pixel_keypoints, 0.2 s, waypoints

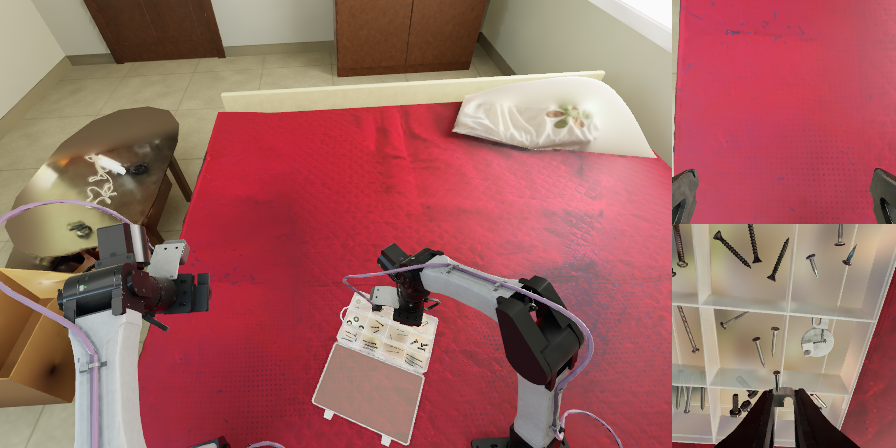R 180 243 882, 3 64 77, 27 -75 61, 10. L -297 139 667, 1 22 98, 100 -7 0, 90. Camera 907, -3 -64 -76

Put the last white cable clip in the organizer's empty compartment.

R577598530570638528572627522
